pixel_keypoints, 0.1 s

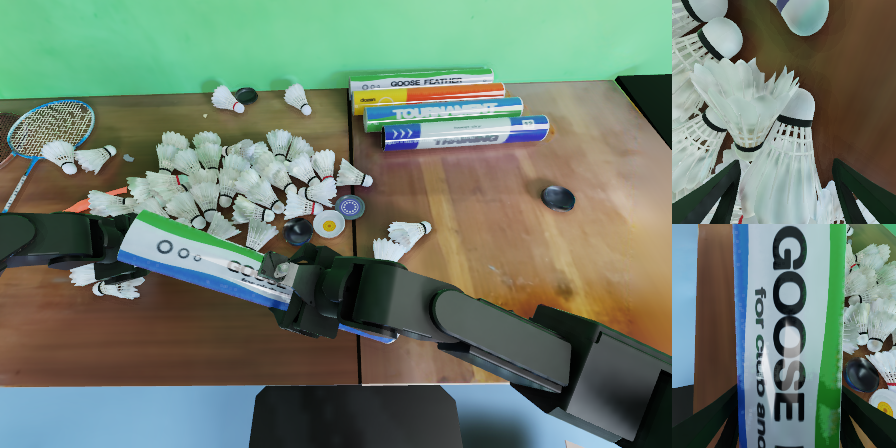R -74 91 431, -74 7 67, 25 -90 37, 63. L -377 56 595, 7 19 98, 26 94 -21, 71. Base. Camera 562, -3 -52 -85

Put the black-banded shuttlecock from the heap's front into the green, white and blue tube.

R512605500442629507456561494 L263531509316578506310508508 B500500500
